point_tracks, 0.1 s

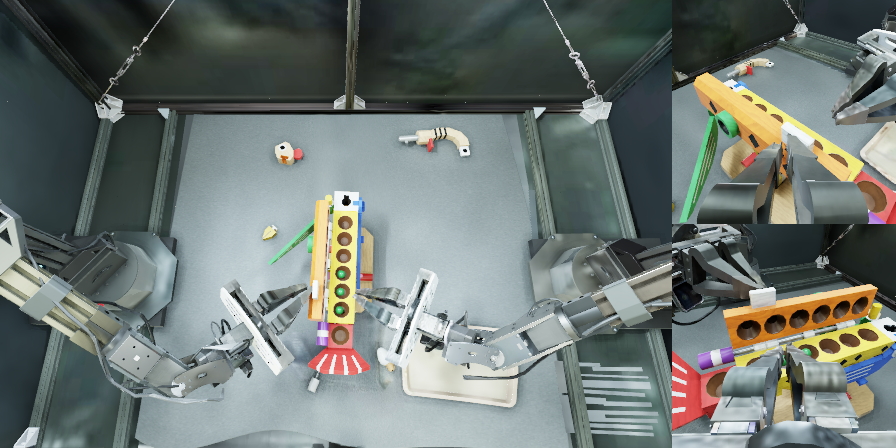R 39 118 646, -84 -25 48, 41 -87 27, 0. L -51 108 630, 71 -44 54, 64 72 -26, 0. Camera 828, 0 -32 -95
0: (429.3, 322.8, 0.588)
1: (357.5, 301.4, 0.644)
2: (362.3, 290.2, 0.649)
10: (241.0, 335.4, 0.565)
11: (308.0, 295.7, 0.628)
12: (300.2, 286.2, 0.633)

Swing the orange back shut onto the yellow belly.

10: (260.6, 338.1, 0.561)
11: (326.6, 298.3, 0.622)
12: (318.8, 288.6, 0.628)
